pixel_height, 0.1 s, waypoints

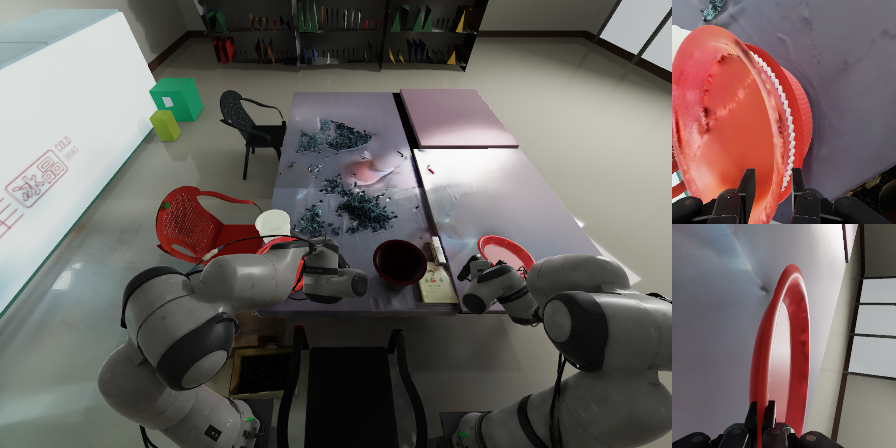R 646 939 584, 64 43 64, 30 -90 30, 8. L -98 943 527, -47 76 45, 53 65 -54, 30. Camera 1096, 0 76 66, 100 0 0

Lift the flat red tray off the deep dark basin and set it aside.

R494272127492500507492 L308281132500500500525
